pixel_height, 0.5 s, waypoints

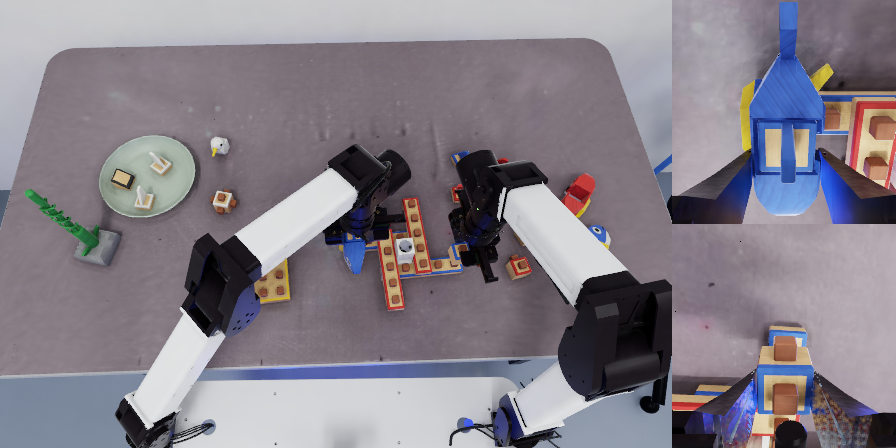R 240 793 299, -1 100 -3, 16 -3 -99, 31. L 42 803 324, 0 100 0, 99 0 11, 40. Camera 866, 1 91 41, 100 -1 0

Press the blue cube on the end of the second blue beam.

R460255062503507498469 L352245048497500503460
